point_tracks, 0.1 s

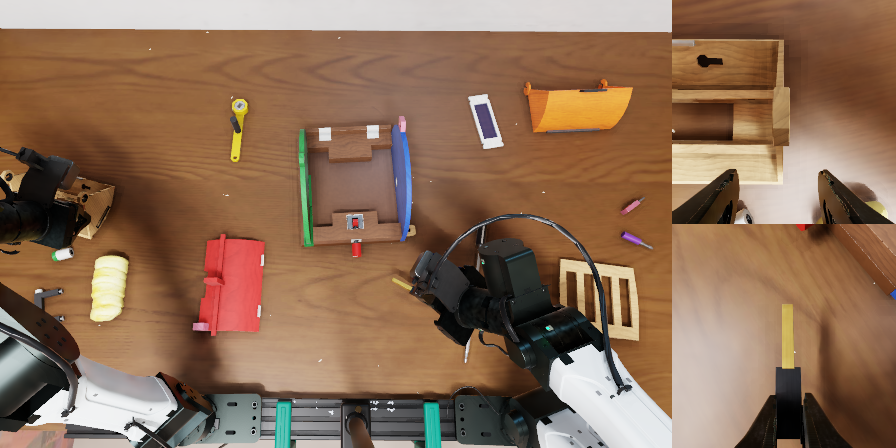R 145 116 724, -53 -3 85, 53 -80 30, 11. L -435 -11 749, 11 -7 99, 96 25 -9, 38. Camera 786, 0 -32 -95
0: (486.6, 310.5, 0.622)
1: (421.4, 304.2, 0.719)
2: (430.4, 287.8, 0.728)
10: (16.1, 221.7, 0.630)
11: (90.7, 221.8, 0.747)
12: (59.0, 213.0, 0.752)

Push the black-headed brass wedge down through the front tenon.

0: (494.3, 299.3, 0.600)
1: (429.0, 291.6, 0.701)
2: (436.2, 282.3, 0.708)
10: (16.0, 221.7, 0.630)
11: (90.6, 221.7, 0.746)
12: (59.0, 212.9, 0.752)
